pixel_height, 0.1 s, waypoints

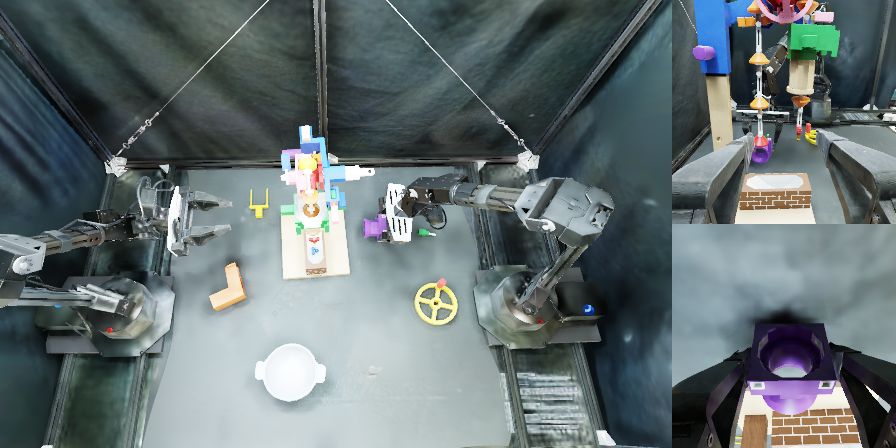R 134 1010 464, -26 97 1, 2 2 -100, 56. L -219 801 394, 98 -19 5, 5 -5 -100, 48. Camera 1043, 1 90 43, 100 -2 0

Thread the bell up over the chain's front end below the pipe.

R381229028500500499488 L226216243501500500501
